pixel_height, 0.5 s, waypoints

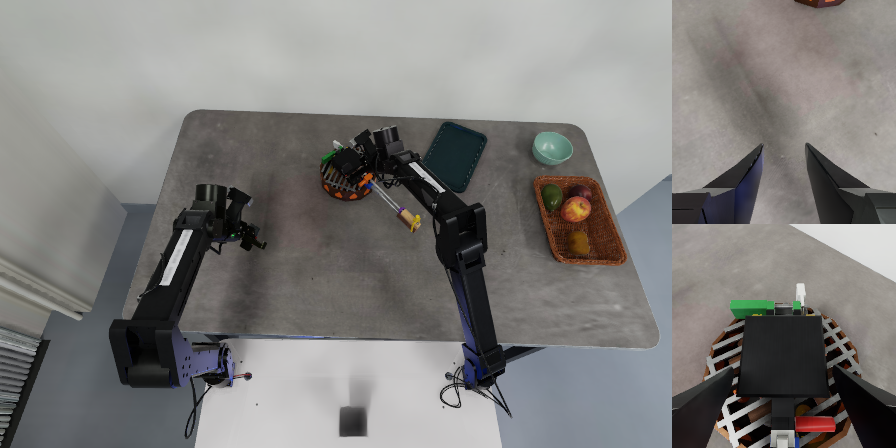R 73 883 702, -48 71 51, 74 1 67, 85. L -202 832 445, 26 87 43, 86 -1 -52, 32. Camera 979, 2 87 49, 100 -2 0

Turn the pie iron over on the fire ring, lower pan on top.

R357166091497501498502 L249231146500500500501
